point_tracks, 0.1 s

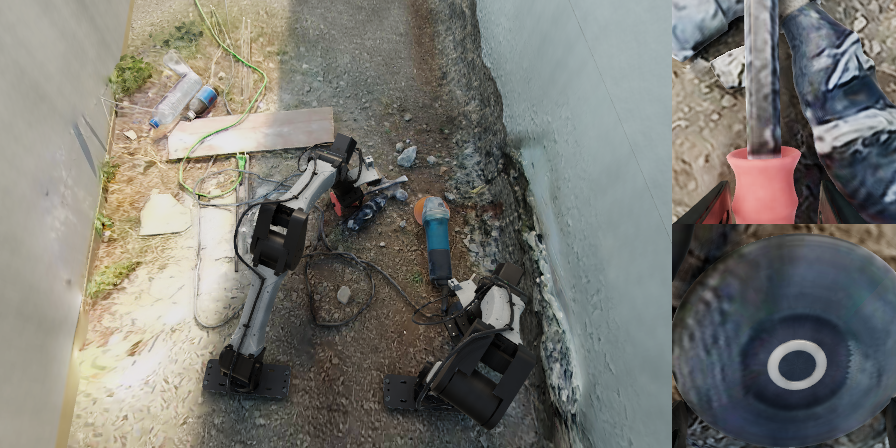R 333 258 971, 6 50 87, 94 -32 12, 98. L 56 -78 1139, 38 28 88, 39 81 -43, 43. Camera 1001, 1 -48 -88
0: (483.3, 313.8, 0.867)
1: (448.7, 336.8, 0.963)
2: (491.5, 320.0, 0.978)
10: (339.6, 181.4, 1.034)
11: (359.6, 205.6, 1.126)
12: (350.8, 188.8, 1.153)

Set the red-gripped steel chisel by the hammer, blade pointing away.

0: (483.2, 314.3, 0.873)
1: (449.0, 336.5, 0.971)
2: (491.4, 319.4, 0.985)
10: (340.2, 181.6, 1.040)
11: (360.1, 204.7, 1.134)
12: (351.1, 187.8, 1.160)
